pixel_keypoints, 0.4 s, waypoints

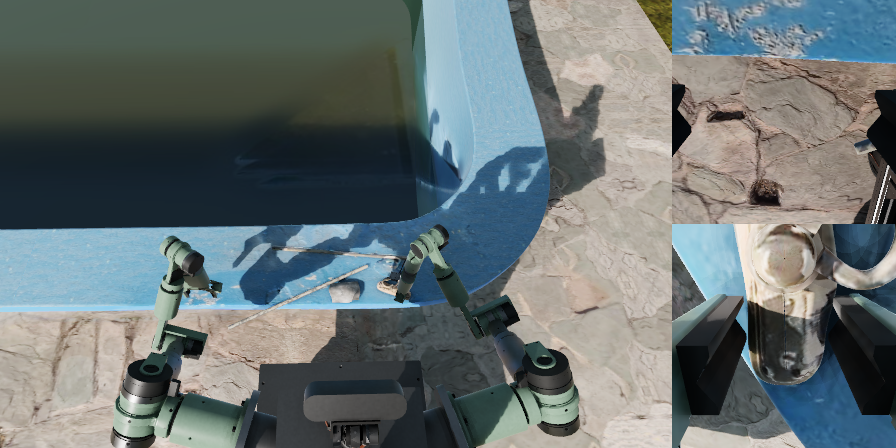R 231 239 1446, -1 50 86, 38 -80 47, 39. L -440 233 1346, -3 53 85, 100 1 3, 75. Camera 1388, 1 -50 -87

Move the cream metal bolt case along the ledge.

R570582502562611504567593500 L357583500382606500353605500
